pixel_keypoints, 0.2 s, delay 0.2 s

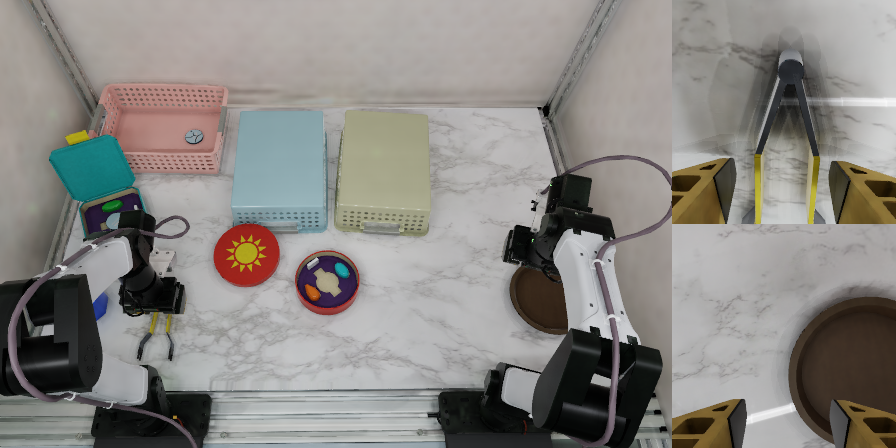R 358 62 948, 7 21 98, 97 23 -12, 45. L -345 169 999, -2 54 84, 100 1 1, 49. Camera 969, 1 -51 -86

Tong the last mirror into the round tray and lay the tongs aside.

R711533500674544500706555500 L299602439339629455299627453
